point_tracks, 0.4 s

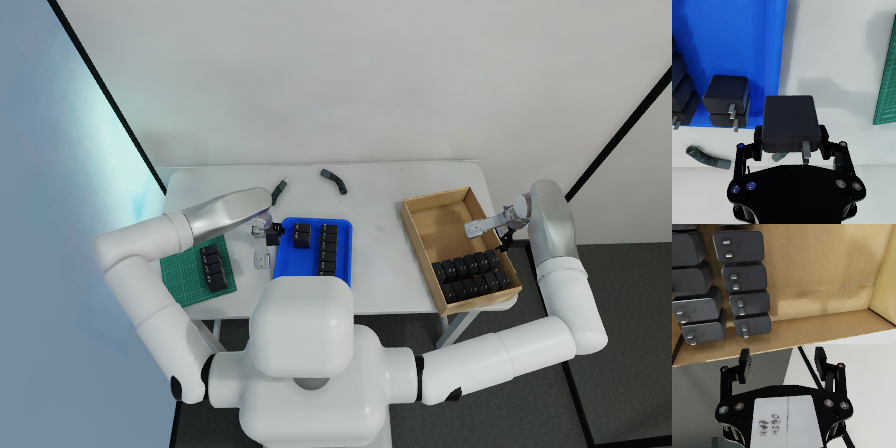R 478 35 1217, -2 34 94, -23 -92 33, 69. L -207 30 1258, -1 29 96, -100 4 -2, 56. Camera 1218, 0 -53 -85
0: (512.5, 221.9, 1.104)
1: (500.6, 249.5, 1.203)
2: (490.0, 222.2, 1.232)
10: (263.1, 222.1, 1.143)
11: (257.0, 234.0, 1.257)
12: (281.7, 233.1, 1.259)

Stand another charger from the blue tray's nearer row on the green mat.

0: (512.5, 221.9, 1.104)
1: (500.7, 249.7, 1.203)
2: (490.0, 222.0, 1.232)
10: (241.3, 220.2, 1.147)
11: (238.8, 232.8, 1.260)
12: (258.9, 230.8, 1.263)
